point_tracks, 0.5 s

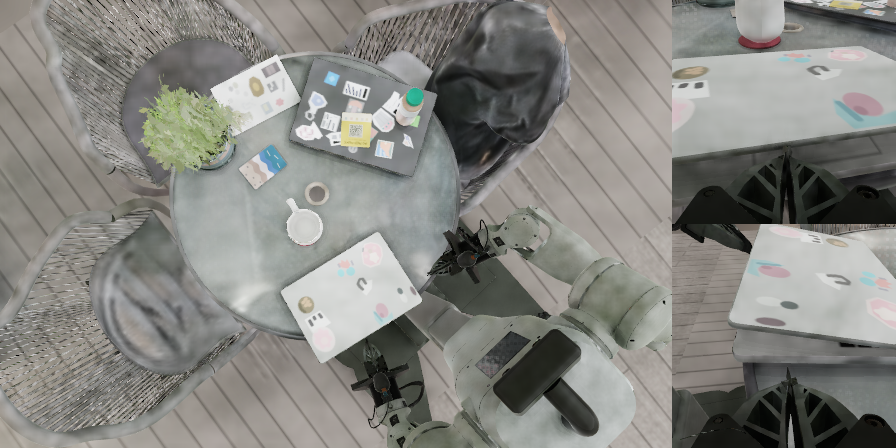R 247 128 1165, -72 48 50, -53 -85 5, 0. L 78 305 1153, -31 -77 56, 93 -37 1, 0. Camera 1230, 0 -6 -100
0: (470.5, 252.6, 1.104)
1: (432.6, 276.2, 1.165)
2: (428.5, 269.7, 1.166)
10: (383.4, 387.1, 1.086)
11: (369.8, 340.5, 1.153)
12: (362.6, 343.3, 1.153)

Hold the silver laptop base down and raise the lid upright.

0: (470.5, 252.6, 1.104)
1: (432.6, 276.3, 1.165)
2: (428.4, 269.7, 1.166)
10: (383.0, 387.0, 1.083)
11: (369.2, 340.1, 1.149)
12: (362.0, 343.0, 1.148)
